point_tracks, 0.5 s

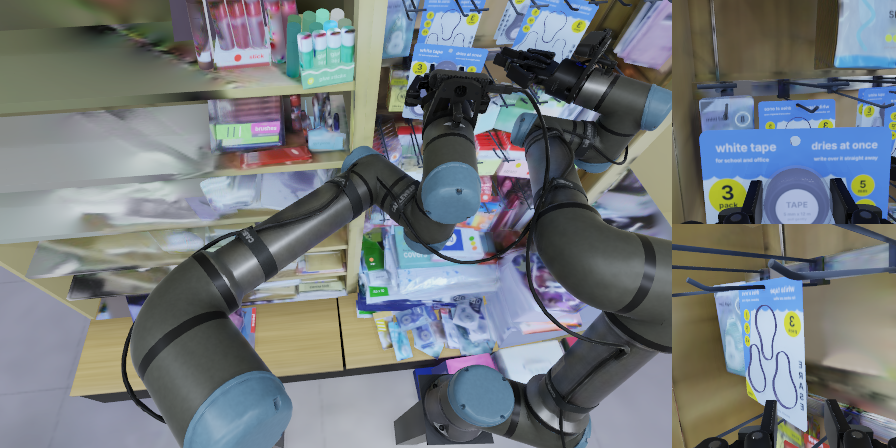R 371 -372 809, -75 -53 39, 66 -59 47, 35. L 202 -277 669, 16 -80 57, 99 13 -10, 47. Camera 1615, -1 -55 -83
0: (556.8, 76.7, 0.763)
1: (497.8, 61.2, 0.797)
2: (508.7, 51.9, 0.822)
10: (446.5, 114.5, 0.601)
11: (464.6, 74.9, 0.666)
12: (427.4, 71.5, 0.673)

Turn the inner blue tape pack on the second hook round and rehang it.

0: (552.3, 75.5, 0.766)
1: (493.8, 59.9, 0.800)
2: (504.9, 50.8, 0.826)
10: (332.4, 121.9, 0.598)
11: (360.8, 81.4, 0.660)
12: (346.6, 78.7, 0.665)
